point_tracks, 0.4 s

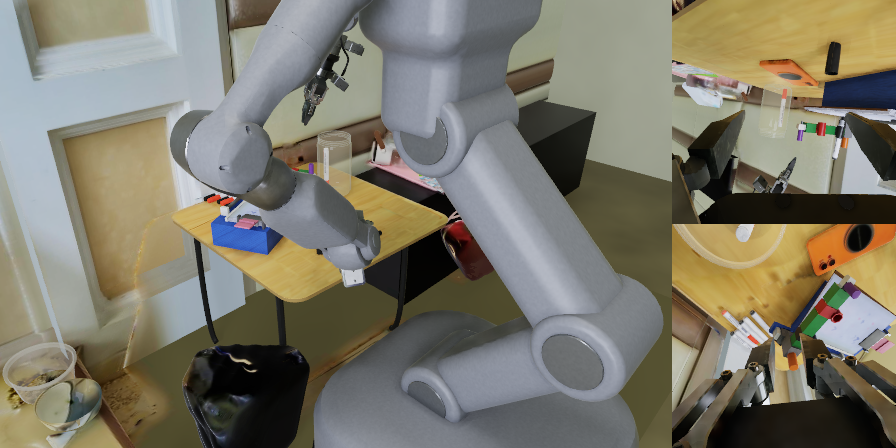R -86 -286 1506, -34 89 31, 32 42 -85, 26. L 6 15 1264, -6 -6 100, -98 17 -5, 88. Camera 713, 0 -88 -48
0: (319.2, 77.9, 1.469)
1: (302.7, 118.1, 1.526)
2: (307.1, 122.4, 1.487)
10: (342.6, 234.8, 1.145)
11: (315.7, 234.7, 1.261)
12: (361.7, 226.6, 1.267)

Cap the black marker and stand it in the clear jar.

0: (299.5, 78.8, 1.430)
1: (283.8, 120.3, 1.489)
2: (288.7, 125.2, 1.443)
10: (342.6, 234.8, 1.144)
11: (315.8, 234.7, 1.261)
12: (361.7, 226.7, 1.267)
